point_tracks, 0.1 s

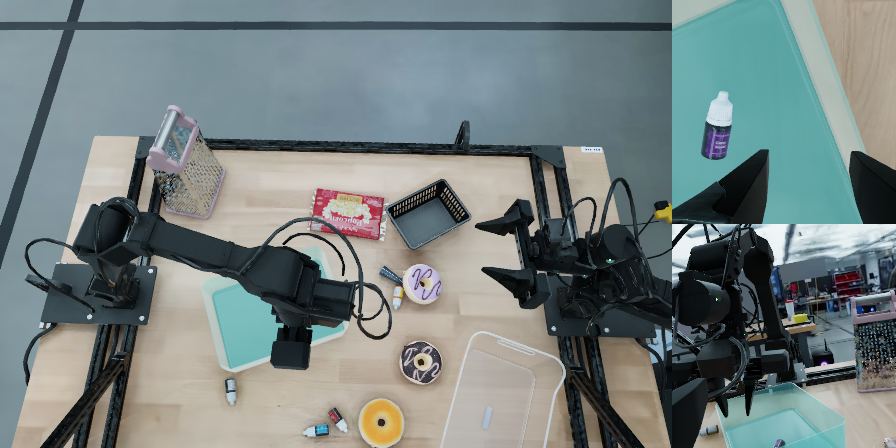R 250 40 853, -98 -12 -14, 3 -84 55, 80. L -65 184 926, 6 47 88, -8 88 -47, 32. Camera 1024, 0 -42 -91
0: (550.7, 256.0, 0.870)
1: (489.0, 274.4, 0.826)
2: (481.0, 223.0, 0.880)
10: (290.9, 302.7, 0.821)
11: (298.5, 339.1, 0.914)
12: (301.8, 311.2, 0.938)

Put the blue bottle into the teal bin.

10: (290.3, 308.1, 0.809)
11: (300.6, 344.9, 0.901)
12: (302.7, 316.6, 0.926)
